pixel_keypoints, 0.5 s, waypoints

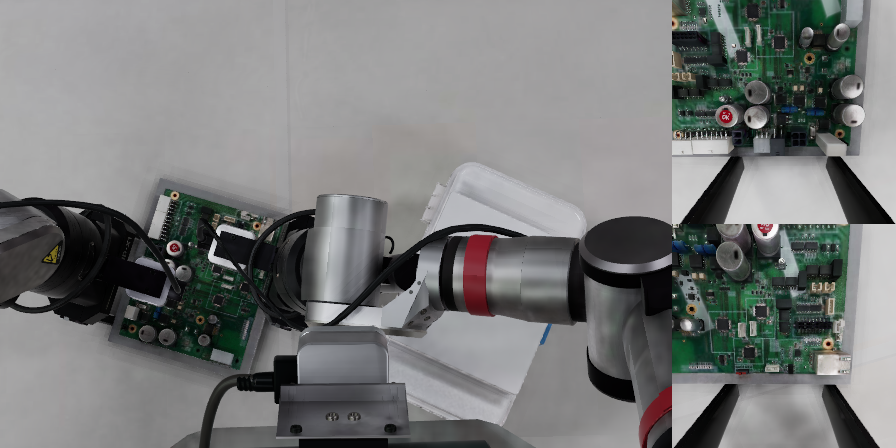R -47 57 1164, -24 7 97, 29 -95 15, 86. L -246 56 1161, 26 21 94, -28 95 -14, 86. Camera 1175, 0 -15 -99

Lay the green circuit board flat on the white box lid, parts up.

R468569496428644495458504496 L241553500281655499312513499
